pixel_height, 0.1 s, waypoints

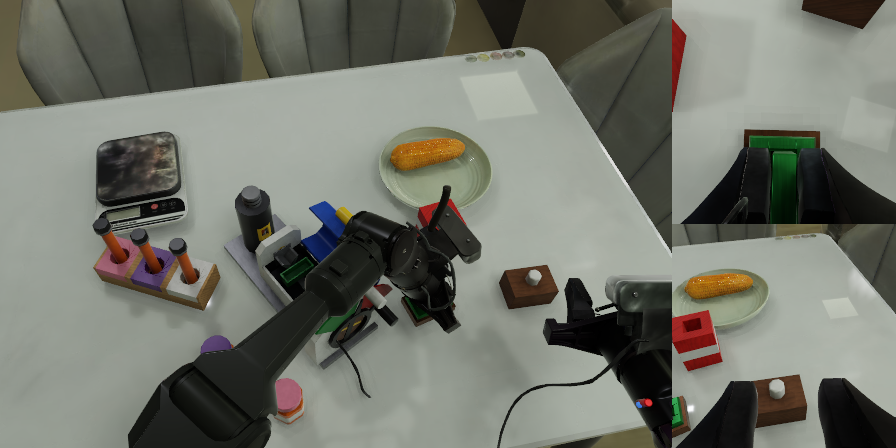R 298 559 304, 0 42 91, 100 0 0, 30. L 145 701 381, 44 87 20, 42 -1 -91, 12. Camera 743, 0 82 58, 100 0 0

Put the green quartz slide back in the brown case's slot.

R596291184500500500501 L437291042499499500498
